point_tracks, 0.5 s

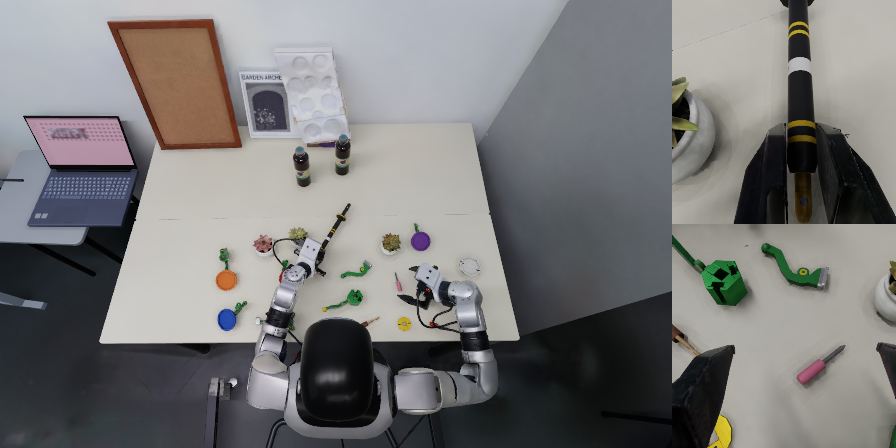R 198 164 962, -72 -5 69, 46 -78 43, 82. L -48 83 1072, 43 -44 79, 87 44 -24, 15. Camera 1030, 1 -44 -90
0: (447.7, 290.7, 0.880)
1: (400.0, 298.9, 0.940)
2: (413.6, 267.6, 0.984)
10: (300.9, 271.7, 0.977)
11: (325.5, 253.2, 1.068)
12: (315.9, 248.1, 1.076)

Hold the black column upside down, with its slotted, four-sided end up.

10: (300.5, 269.9, 0.971)
11: (323.4, 249.0, 1.060)
12: (317.9, 246.0, 1.065)
